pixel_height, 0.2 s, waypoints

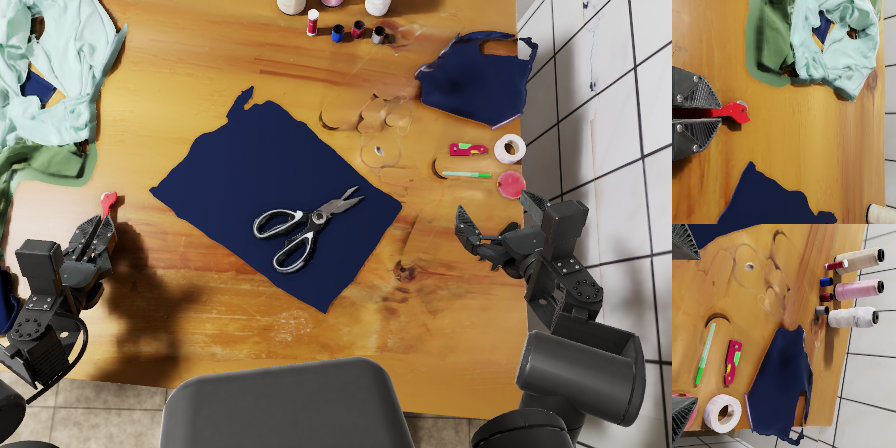R 333 760 209, -21 60 77, 97 0 25, 108. L -306 852 165, 6 58 81, 100 0 -8, 11. Camera 880, 10 97 20, 99 -10 0

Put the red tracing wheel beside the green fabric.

L104226019500500500489
